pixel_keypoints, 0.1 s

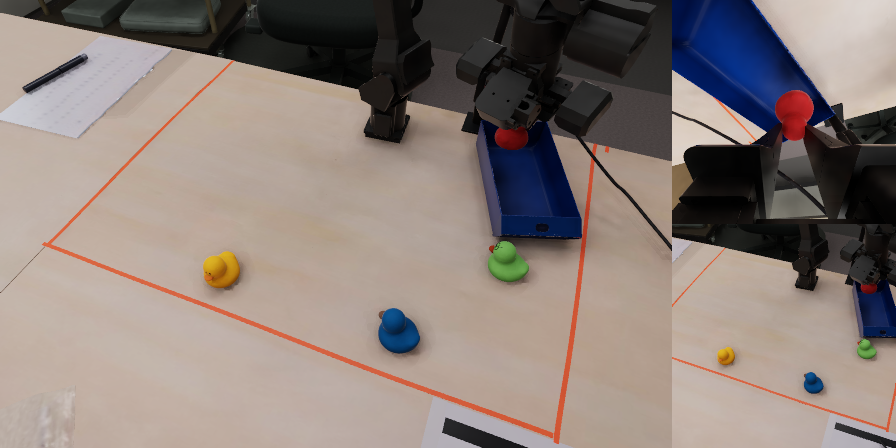R 261 -146 650, 23 44 87, -70 -55 46, 19. Camera 500, -2 -64 -77

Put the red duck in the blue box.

R694271530694370526673354523
